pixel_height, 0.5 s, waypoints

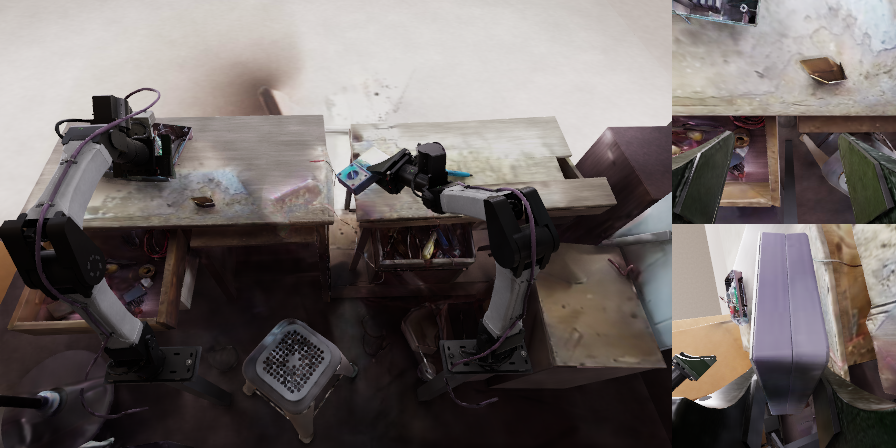R 117 779 665, -61 37 70, 38 91 -15, 34. L -455 719 602, -2 83 55, 100 0 4, 86. Camera 908, 1 85 53, 100 -1 0

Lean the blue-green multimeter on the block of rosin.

R399163141514472501466 L156174189500500500501
